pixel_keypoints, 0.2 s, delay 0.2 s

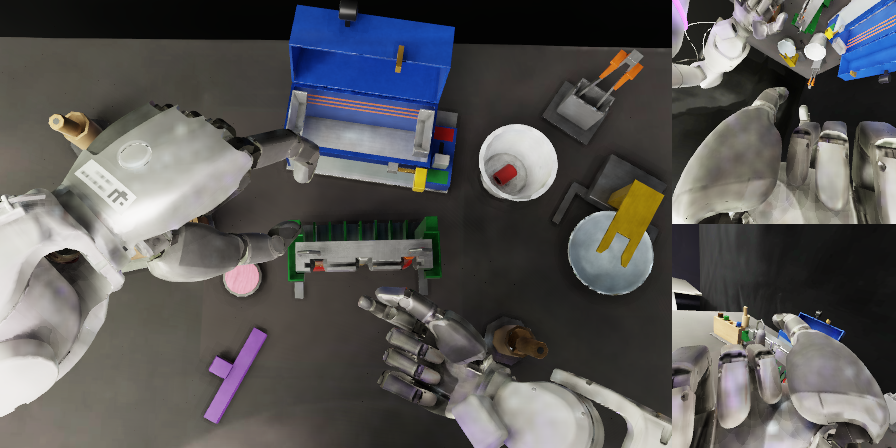R 41 80 669, -78 -58 -25, 51 -34 -79, 22, tips -51 -71 198, -48 -100 197, -29 -70 100, -9 -76 95, 9 -85 85. L -33 -17 486, 58 11 80, 22 -98 -2, 30, tips -47 77 194, -44 114 194, -23 78 97, -4 79 91, 17 85 83. Camera 866, -1 -16 -99

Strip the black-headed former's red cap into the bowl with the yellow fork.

R539726583471620570505592607t500500500i500500500 L333425500466414500450517500t500500500i500500500m500500500r500500500
